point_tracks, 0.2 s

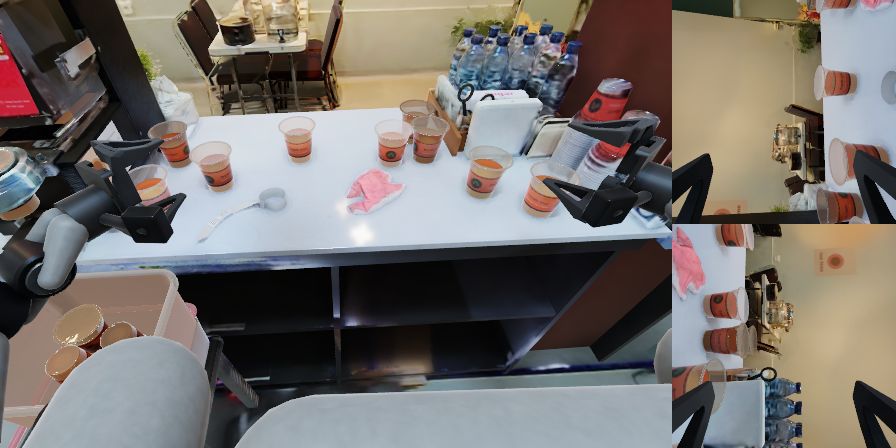R 337 -100 490, -62 -49 61, -2 -76 -64, 89. L -248 -76 486, 53 -56 64, 4 77 64, 89. Base. Camera 530, -2 -70 -72
0: (663.5, 191.5, 0.417)
1: (549.7, 187.2, 0.525)
2: (581.0, 120.4, 0.455)
10: (83.7, 217.0, 0.409)
11: (179.7, 202.6, 0.520)
12: (151.9, 137.2, 0.451)
base: (0.000, 0.000, 0.000)

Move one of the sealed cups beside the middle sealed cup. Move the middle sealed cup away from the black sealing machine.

0: (640.1, 193.3, 0.436)
1: (533.8, 185.5, 0.540)
2: (570.1, 120.1, 0.474)
10: (100.4, 217.8, 0.426)
11: (191.1, 200.4, 0.534)
12: (156.8, 137.0, 0.468)
